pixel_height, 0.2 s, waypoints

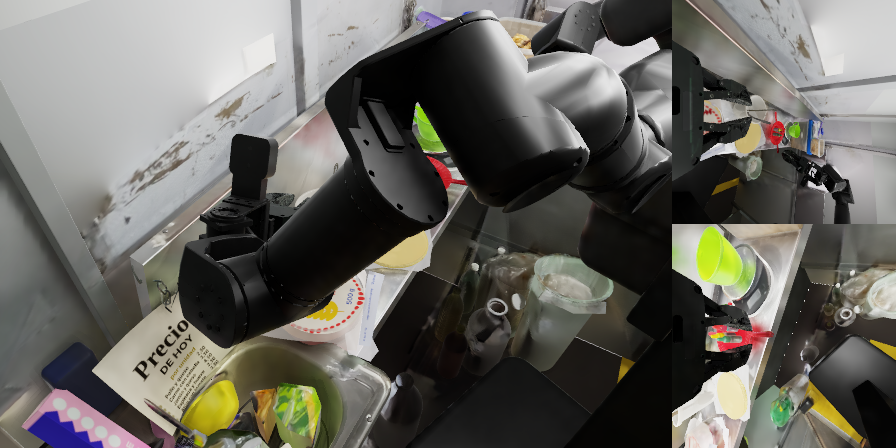R 332 658 904, -38 92 5, -16 -2 -99, 27. L -58 488 571, 26 43 87, 96 0 -29, 24. Camera 740, 0 68 73, 100 0 0

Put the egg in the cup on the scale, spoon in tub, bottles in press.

R477166077501501497501 L299202253500500500501
